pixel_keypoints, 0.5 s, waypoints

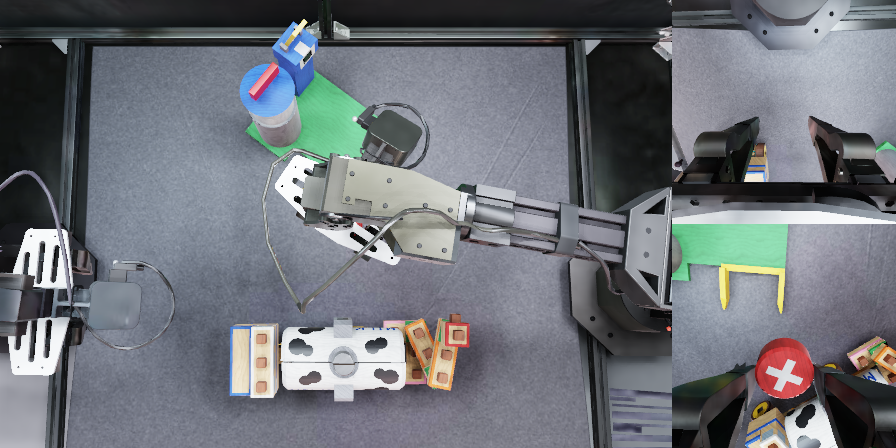R 11 2 635, 3 13 99, 84 54 -10, 41. L -315 91 643, 1 13 99, 2 -99 13, 53. Camera 844, 0 -12 -99

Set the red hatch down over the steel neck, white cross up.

R511745465501715467518716477 L194609500253561500249655500
